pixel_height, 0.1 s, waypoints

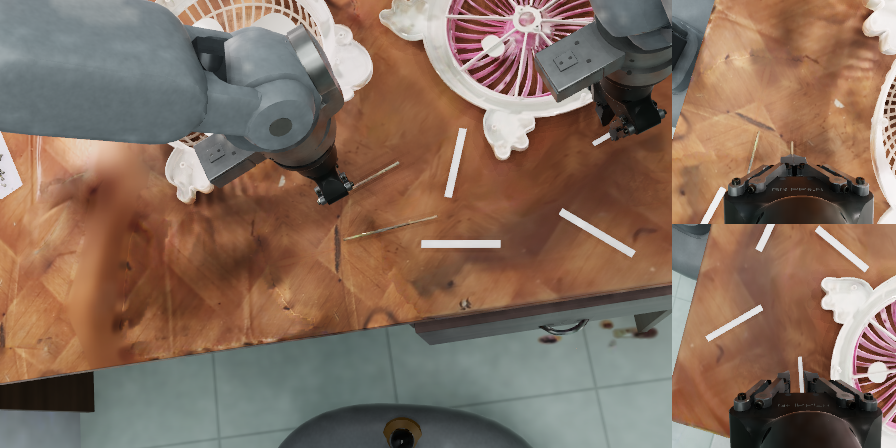R 114 817 312, -1 100 0, -42 0 91, 16. L -191 833 268, -1 100 0, -44 0 90, 1. Camera 868, -22 94 26, 97 23 0

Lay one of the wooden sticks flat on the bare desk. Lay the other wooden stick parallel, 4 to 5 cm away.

R619123050500499499499 L346190031500504500499
